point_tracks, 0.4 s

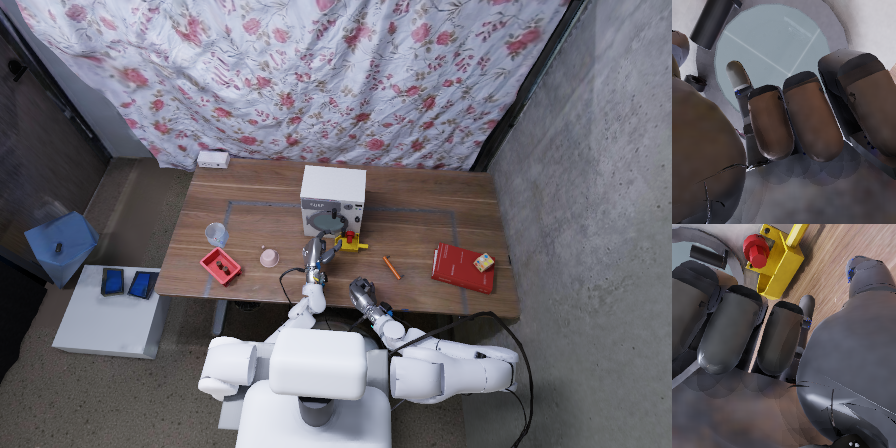R 120 229 1420, 36 -65 67, 91 40 -10, 37, tips -65 -138 233, -64 -186 231, -25 -141 141, -5 -144 132, 11 -151 128. L 2 55 1403, 71 -33 62, -64 -67 38, 31, tips -71 143 216, -72 186 220, -35 149 126, -21 153 116, -2 162 108. Camera 1383, 2 -52 -86
0: (356.3, 305.3, 1.340)
1: (359.3, 278.2, 1.423)
2: (372.4, 284.1, 1.418)
3: (-0.065, -0.138, 0.233)
4: (-0.064, -0.186, 0.231)
5: (-0.025, -0.141, 0.141)
6: (-0.005, -0.144, 0.132)
7: (0.011, -0.151, 0.128)
10: (313.7, 249.1, 1.329)
11: (332.4, 233.4, 1.413)
12: (340.7, 242.2, 1.393)
13: (-0.071, 0.143, 0.216)
14: (-0.072, 0.186, 0.220)
15: (-0.035, 0.149, 0.126)
16: (-0.021, 0.153, 0.116)
17: (-0.002, 0.162, 0.108)

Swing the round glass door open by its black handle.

0: (356.2, 305.2, 1.340)
1: (359.0, 278.0, 1.423)
2: (372.7, 284.2, 1.417)
4: (-0.064, -0.185, 0.231)
10: (319.0, 244.9, 1.349)
11: (336.7, 229.3, 1.434)
12: (345.5, 238.5, 1.413)
13: (-0.071, 0.144, 0.216)
15: (-0.035, 0.149, 0.125)
